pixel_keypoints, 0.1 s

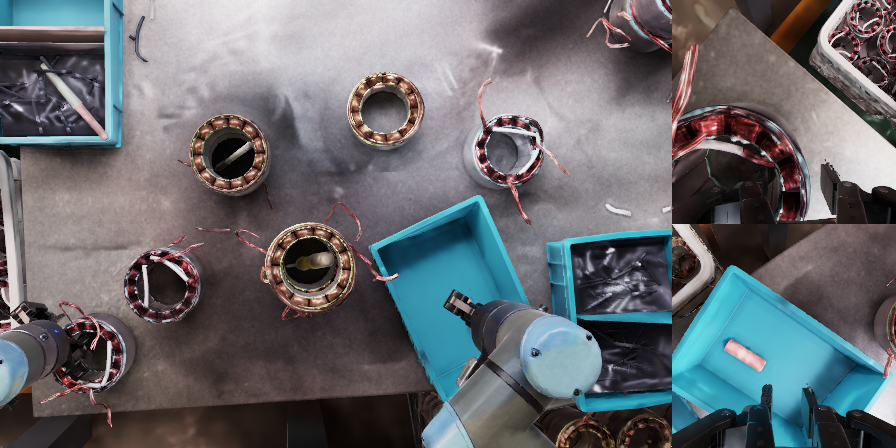R 196 130 970, -8 -1 100, -85 -53 -7, 26. L -421 169 1077, -8 -2 100, -67 -74 -7, 46. Camera 1158, 8 1 -100

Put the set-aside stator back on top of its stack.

R664657500651650500622623500 L212679514225637512251678512
